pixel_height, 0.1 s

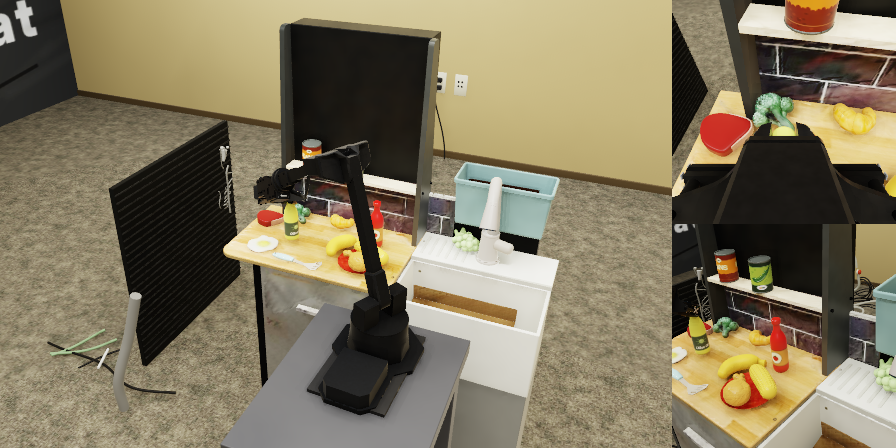R -104 669 1295, 21 54 81, 97 -1 -25, 17. Camera 776, 0 49 87, 100 0 0

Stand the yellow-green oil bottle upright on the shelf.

R289187137501500500483
